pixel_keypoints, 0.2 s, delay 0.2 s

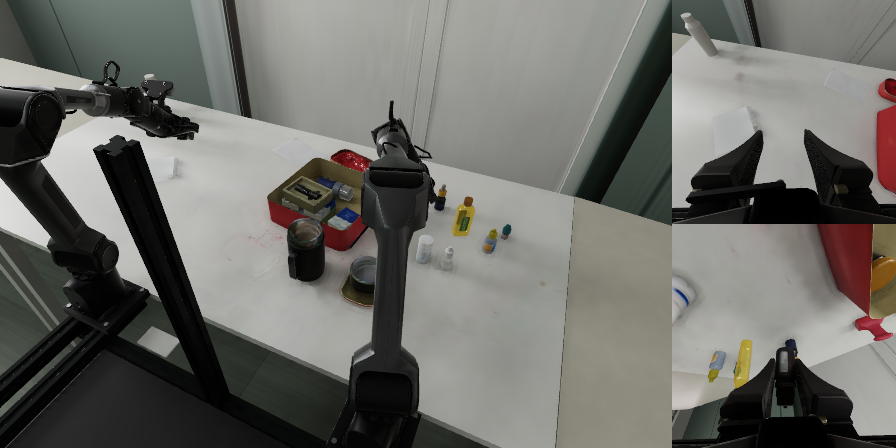R 213 -78 998, 47 44 76, -36 -70 62, 25. L -396 -230 1048, 12 7 99, 98 12 -13, 54. Camera 703, 0 -74 -67

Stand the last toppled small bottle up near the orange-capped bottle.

R580446546598487548593481533 L318342500359367499330362500
